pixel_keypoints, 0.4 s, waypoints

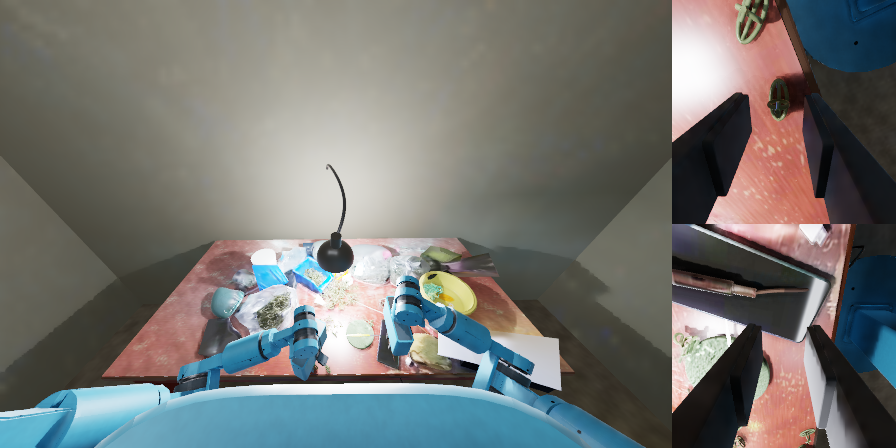R 190 404 647, 2 83 56, 1 56 -83, 24. L -78 484 655, 1 83 55, -42 51 -75, 29. Base. Camera 798, -1 -83 -55

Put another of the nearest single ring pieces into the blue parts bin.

R560647501553663506556688493 L475685520475718524481701511 B500500500
